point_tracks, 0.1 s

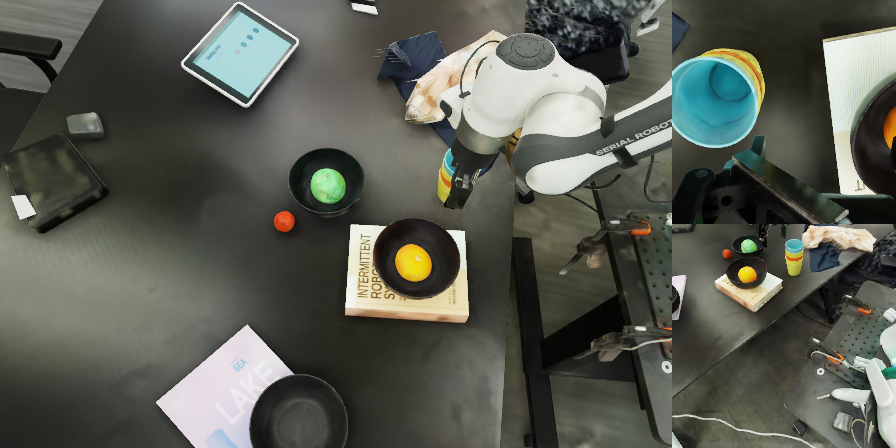R 223 -71 929, -8 44 90, -24 86 -44, 89. Camera 976, 0 -44 -90
0: (472.8, 150.7, 0.821)
1: (456.1, 163.7, 0.953)
2: (448.3, 211.0, 0.904)

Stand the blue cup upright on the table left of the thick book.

0: (498.1, 109.0, 0.819)
1: (485.6, 128.5, 0.949)
2: (471.7, 172.7, 0.904)
